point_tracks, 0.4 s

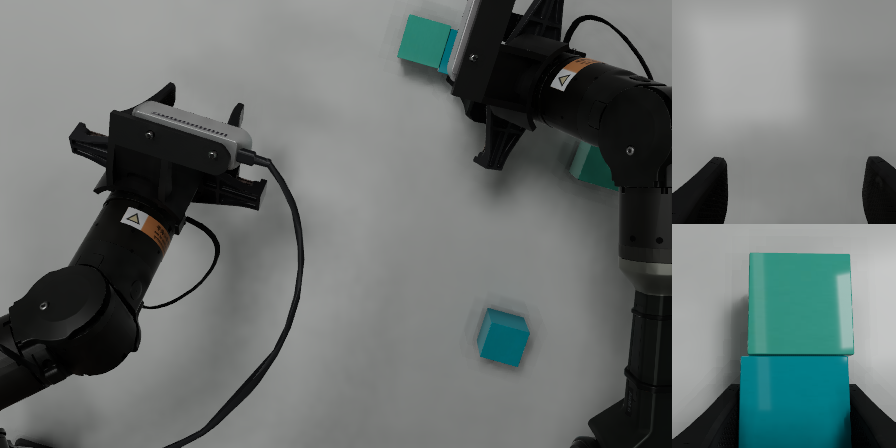R 125 -155 618, -40 -41 82, 26 -91 -33, 40. L -120 -102 589, 25 -76 60, 96 29 -3, 58. Camera 930, 0 -33 -95
0: (556.5, 89.1, 0.520)
1: (459.3, 89.1, 0.628)
2: (480.1, 25.1, 0.608)
10: (144.3, 210.1, 0.517)
11: (243.0, 122.0, 0.588)
12: (160.2, 96.9, 0.590)

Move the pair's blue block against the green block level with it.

0: (559.0, 88.1, 0.521)
1: (457.7, 95.9, 0.632)
2: (485.8, 12.1, 0.605)
